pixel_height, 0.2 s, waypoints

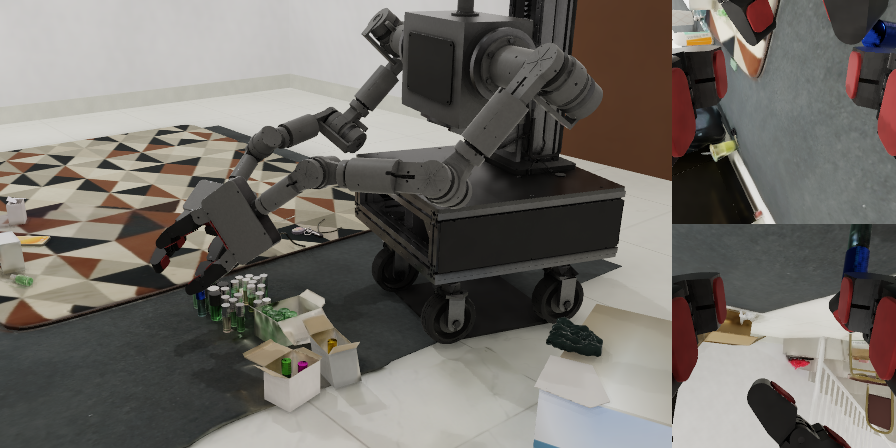R -393 759 1740, -36 49 -79, 93 10 -36, 106. L -382 719 1692, -72 61 33, 52 79 -32, 106. Camera 947, 0 34 94, 100 0 0

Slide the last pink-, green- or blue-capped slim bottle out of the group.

R180273182499500500500 L179265222502500500499
